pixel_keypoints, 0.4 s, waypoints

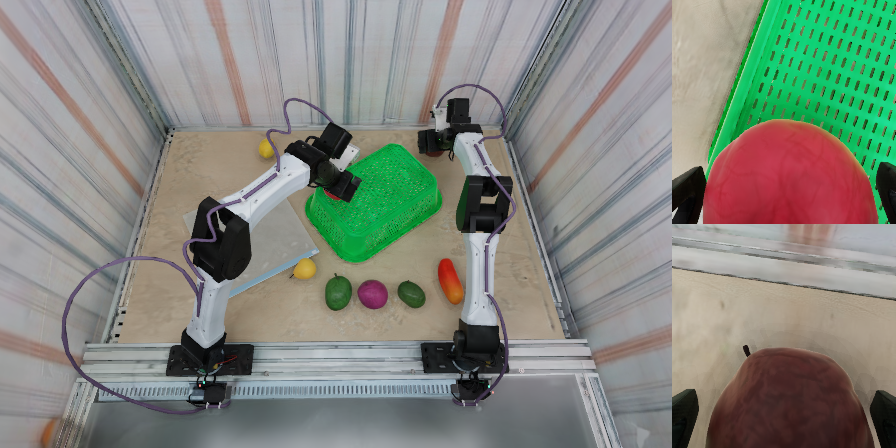R 310 -263 1201, -11 -14 98, 99 -14 8, 90. L 6 -107 1002, 25 10 96, 84 47 -27, 91. Camera 956, 0 -49 -87

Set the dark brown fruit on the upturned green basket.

R611377505582384506611379504 L490426502522456500484425503
